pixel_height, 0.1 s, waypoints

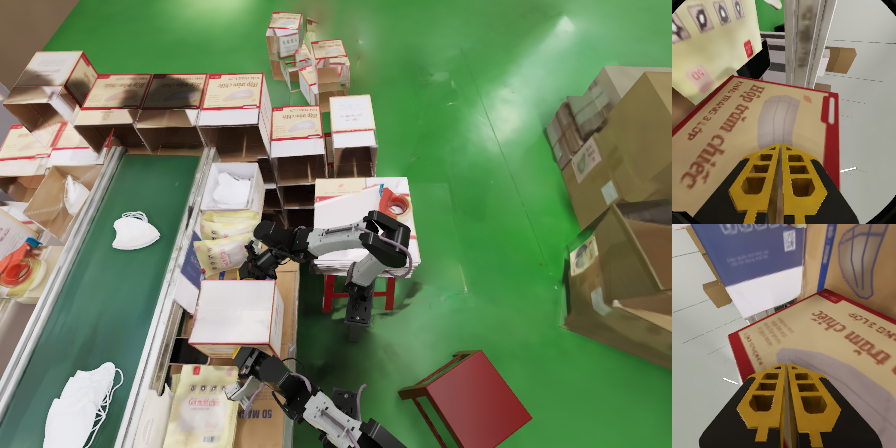R -274 971 390, -78 45 -43, 54 84 -8, 0. L -260 988 195, -83 29 48, -31 -95 5, 0. Camera 1135, 0 86 52, 100 0 0

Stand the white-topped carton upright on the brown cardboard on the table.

R243277152501502497500 L236357150500504500501
